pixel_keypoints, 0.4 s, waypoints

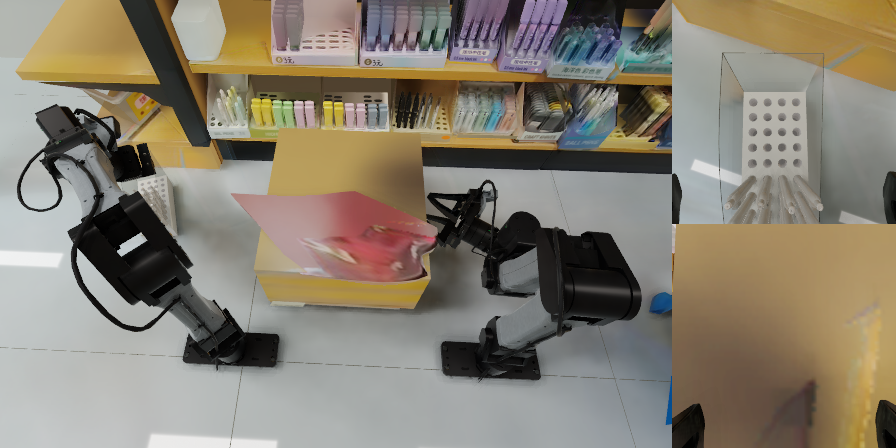R 205 -34 823, -83 -49 28, 1 48 88, 84. L -462 -122 841, -14 -9 99, 96 -27 11, 98. Camera 857, 0 -50 -87

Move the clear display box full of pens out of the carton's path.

R646516498602453493591489503 L268422510320419511263439507
